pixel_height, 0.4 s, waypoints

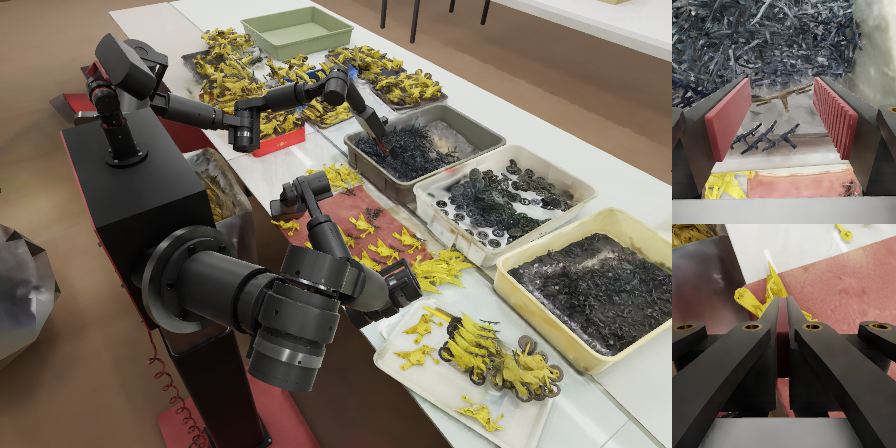R -152 916 986, -13 78 61, 98 0 21, 0. L 187 823 1222, 50 85 19, 51 -11 -85, 50. Camera 956, 0 69 73, 100 -1 0

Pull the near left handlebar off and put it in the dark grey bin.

R287220037500501500500 L400145103514506492488
